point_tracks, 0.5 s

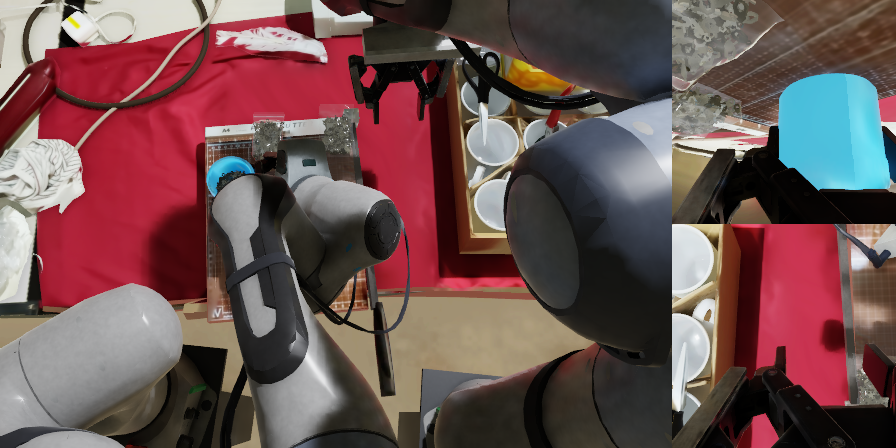R 91 -159 819, 4 67 74, -100 9 -2, 61. L -163 -61 889, -63 -19 75, -58 76 -29, 72. Camera 907, 0 -32 -95
0: (401.7, 39.7, 0.731)
1: (425.9, 112.8, 0.820)
2: (370.5, 117.4, 0.819)
10: (274.5, 197.6, 0.799)
11: (214.3, 207.4, 0.876)
12: (250.9, 164.3, 0.902)

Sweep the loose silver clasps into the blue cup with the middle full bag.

0: (401.7, 39.7, 0.731)
1: (425.8, 112.8, 0.820)
2: (370.4, 117.3, 0.819)
10: (282.2, 192.5, 0.803)
11: (230.8, 193.1, 0.887)
12: (250.7, 168.6, 0.901)
